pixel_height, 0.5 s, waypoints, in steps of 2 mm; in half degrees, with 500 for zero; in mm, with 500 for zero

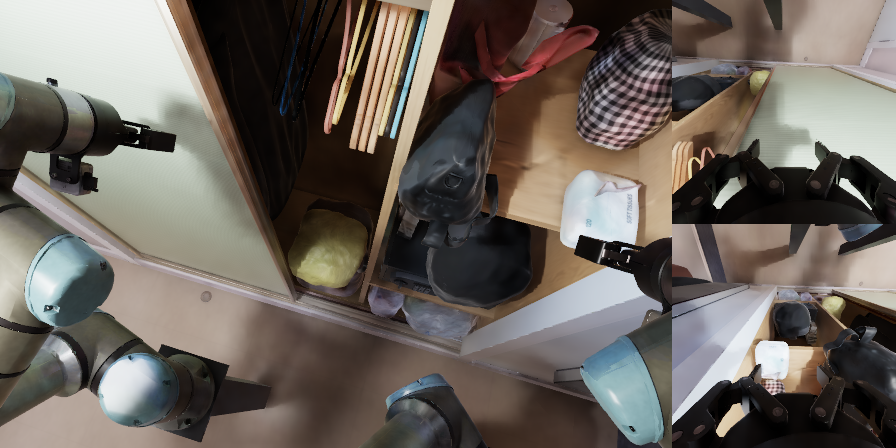R 396 571 190, 15 87 47, -97 3 26, 87. L -303 580 389, 12 87 48, -97 0 26, 88. Camera 2010, 0 93 38, 100 0 0

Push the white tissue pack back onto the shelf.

R613264696514506497499
